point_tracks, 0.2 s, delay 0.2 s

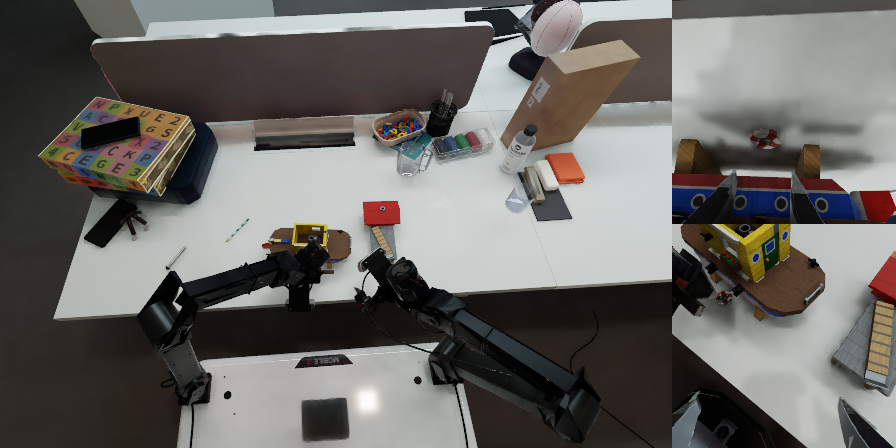R 88 137 913, -47 -14 87, 76 -56 32, 87. L -90 127 1004, 1 8 100, -100 0 1, 32. Camera 981, -1 -50 -87
0: (401.5, 293.4, 0.809)
1: (355.4, 292.1, 0.896)
2: (386.8, 265.9, 0.931)
10: (298.2, 272.6, 0.884)
11: (293.6, 270.2, 1.004)
12: (312.6, 270.2, 1.003)

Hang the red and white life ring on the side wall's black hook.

0: (401.6, 293.4, 0.809)
1: (355.4, 292.2, 0.896)
2: (386.9, 265.9, 0.931)
10: (298.4, 272.5, 0.883)
11: (294.5, 270.7, 1.003)
12: (313.1, 271.0, 1.002)
